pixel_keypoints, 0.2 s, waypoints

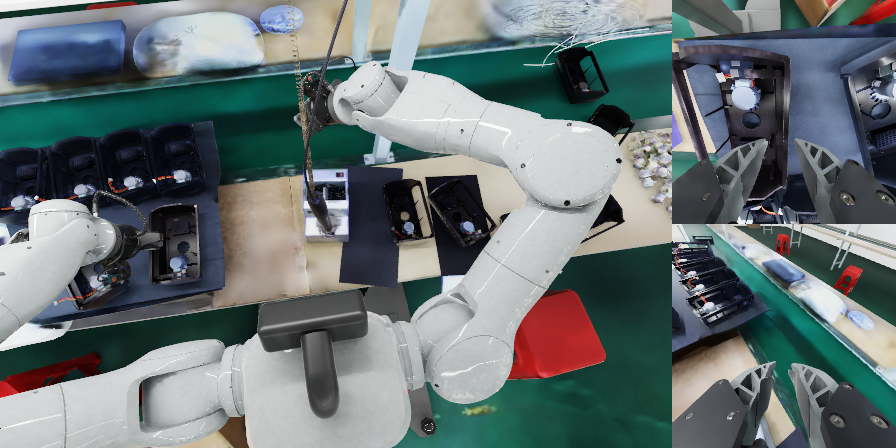R -79 -257 784, -61 -16 78, 48 -85 20, 22. L -438 47 786, 0 11 99, -99 15 -2, 33. Camera 965, 0 -32 -95

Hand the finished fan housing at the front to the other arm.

R497329500461350499472325501 L252523442276532450304523453
